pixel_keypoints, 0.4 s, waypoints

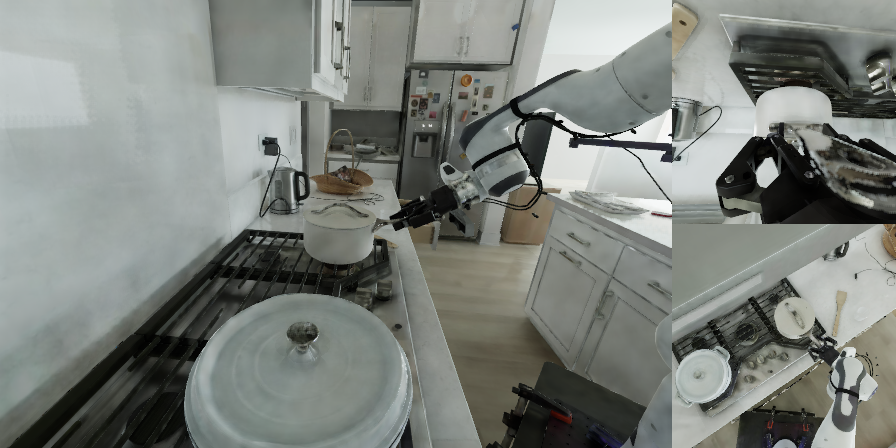R 162 -3 819, -88 43 20, -4 35 -94, 56. Camera 426, 3 -94 -35

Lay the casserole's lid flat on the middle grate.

R616455481572477486578493475
